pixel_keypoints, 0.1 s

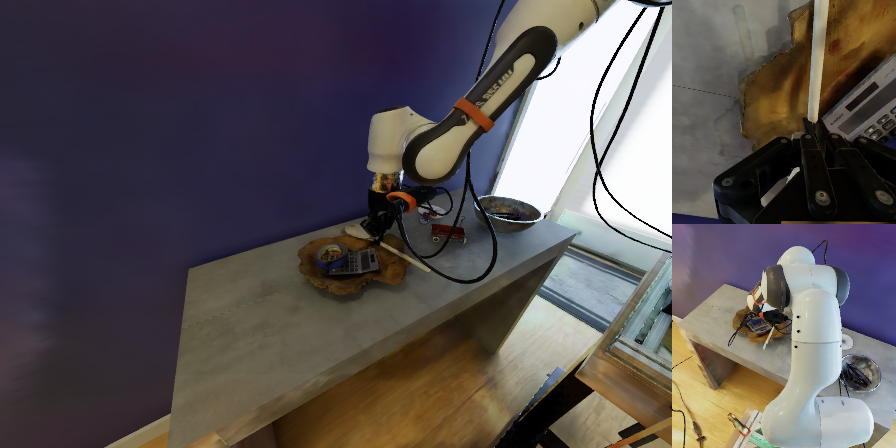R 124 48 641, 3 85 53, -79 35 -51, 8. Camera 445, -3 -85 -53

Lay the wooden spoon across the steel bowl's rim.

R547446457546503458542506464
